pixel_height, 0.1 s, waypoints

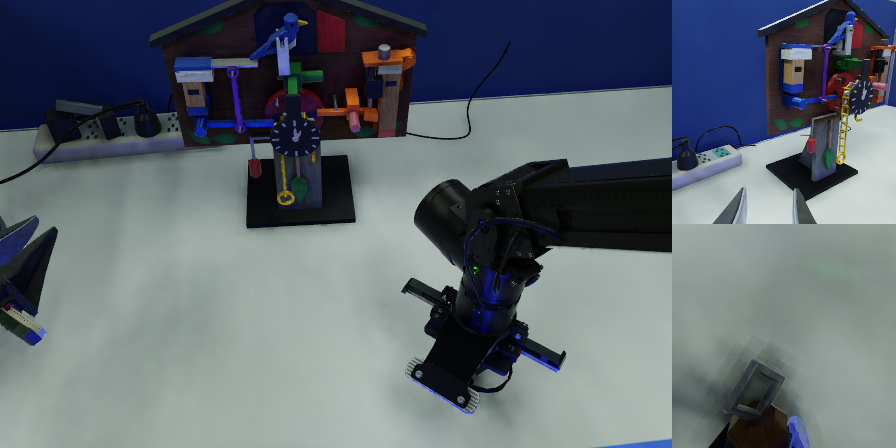R 148 602 350, 0 100 0, -82 0 57, 24. L -283 430 385, 53 -14 84, 85 0 -53, 22. Camera 618, 0 73 68, 100 0 0

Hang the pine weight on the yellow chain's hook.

R472337055500500500476 L038233187501500500499
